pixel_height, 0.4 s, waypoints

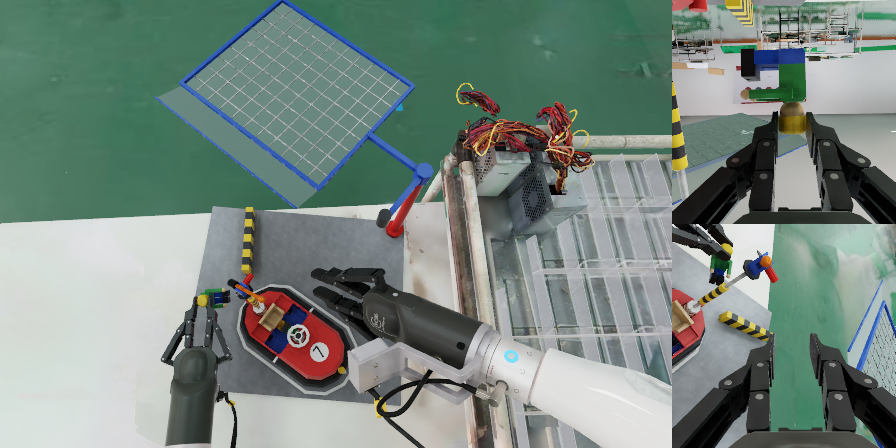R -1 596 125, -77 48 43, -9 -75 66, 28. L -220 773 123, -6 19 98, -100 -2 -6, 22. Camera 918, 4 94 34, 100 -4 0

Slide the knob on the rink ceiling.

R349270343486514501505 L209324163506521502478
